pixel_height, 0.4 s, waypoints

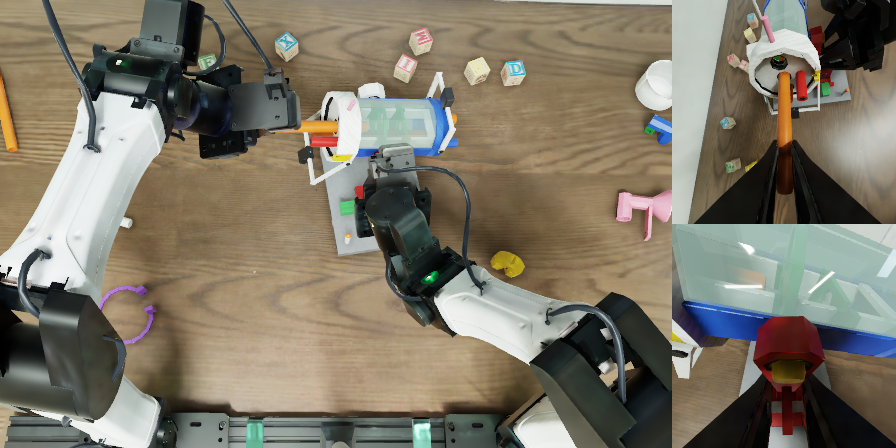R 93 755 327, -12 49 86, 99 -2 15, 27. L -68 657 354, 54 80 26, 8 27 -96, 15. Camera 856, 3 95 32, 100 -4 0

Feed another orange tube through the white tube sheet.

R381175100500500500473 L278126191498500499485
